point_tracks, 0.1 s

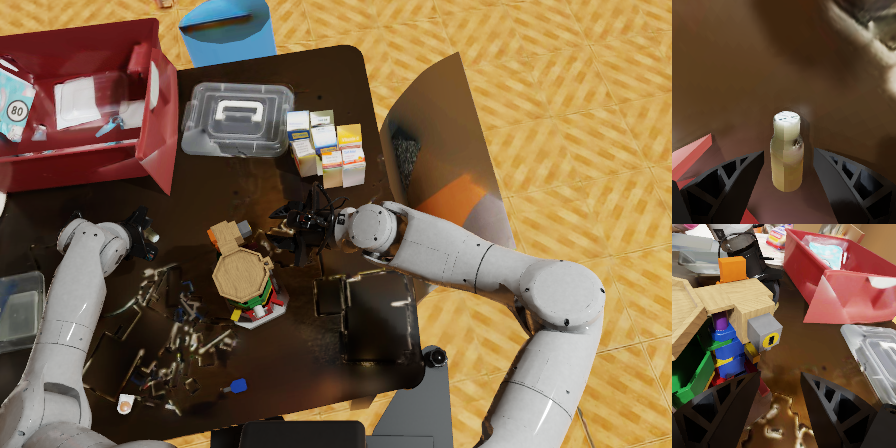R -119 7 1084, -80 -4 60, 18 -97 19, 33. L -449 22 1249, 0 -8 100, -49 87 7, 49. Camera 1194, -1 -38 -92
0: (323.8, 229.9, 1.013)
1: (274.0, 240.2, 1.079)
2: (279.4, 214.4, 1.089)
10: (121.7, 238.9, 1.130)
11: (135.0, 246.4, 1.252)
12: (149.0, 220.5, 1.247)

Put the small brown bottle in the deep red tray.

0: (323.9, 230.0, 1.013)
1: (274.0, 240.2, 1.079)
2: (279.4, 214.6, 1.089)
10: (124.2, 237.7, 1.144)
11: (137.2, 245.3, 1.266)
12: (151.4, 219.5, 1.261)
